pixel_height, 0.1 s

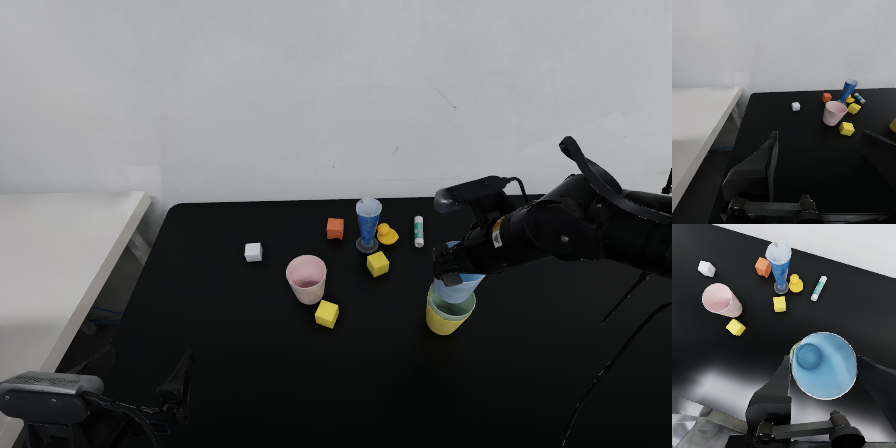R 173 429 295, -12 91 39, 95 -1 32, 75. L -249 424 153, 9 35 93, 100 -2 -9, 100. Camera 629, -3 75 66, 100 4 0

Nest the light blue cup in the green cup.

R466264198501499501493 L148360205
